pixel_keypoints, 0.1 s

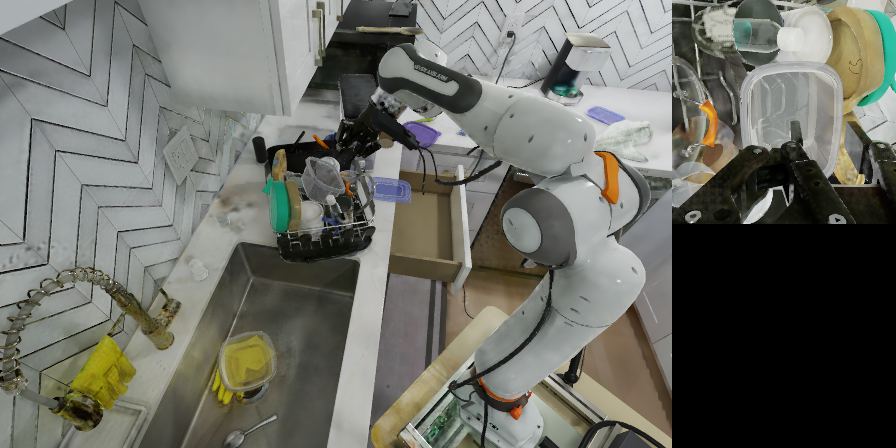R 18 -183 945, -60 64 48, -77 -30 -56, 37. Camera 872, 0 -65 -76

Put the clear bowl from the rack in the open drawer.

R507358507495416512476409505
